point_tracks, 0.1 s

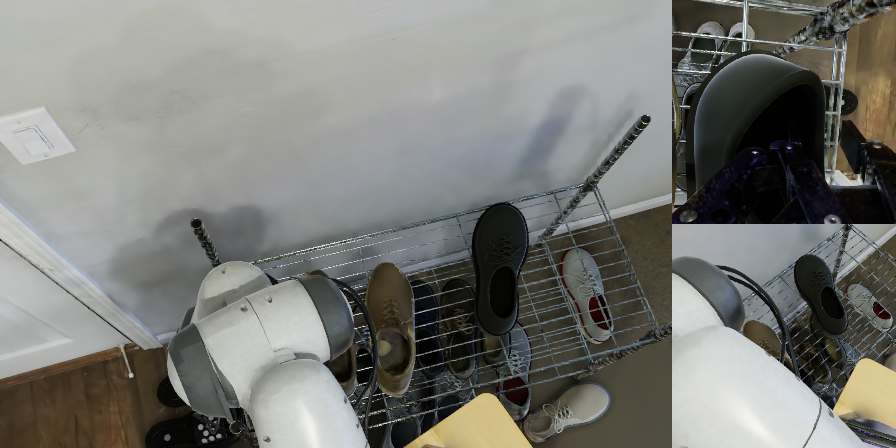R -164 333 1460, -10 57 82, -93 23 -27, 35. Camera 1256, 0 -36 -93
0: (256.6, 362.1, 1.362)
1: (268.9, 382.2, 1.468)
2: (243.0, 390.0, 1.453)

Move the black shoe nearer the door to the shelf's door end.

0: (260.1, 360.3, 1.341)
1: (272.6, 380.5, 1.447)
2: (247.1, 388.3, 1.432)
